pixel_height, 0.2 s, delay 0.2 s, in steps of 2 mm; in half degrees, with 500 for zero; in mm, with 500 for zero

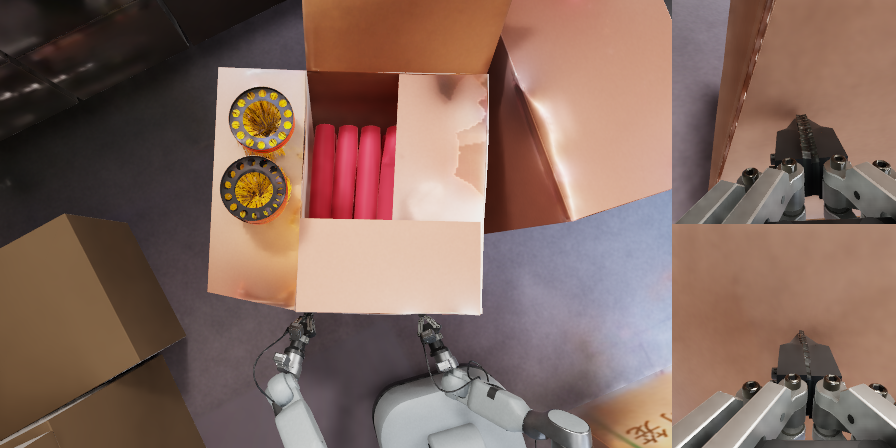R 304 1400 -186, -34 31 89, 84 -32 43, 0. L -81 1324 -175, 29 50 82, 92 -37 -10, 0. Camera 1794, 0 100 8, 100 0 0

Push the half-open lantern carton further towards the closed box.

R415300206502500502500 L311298249505499500500
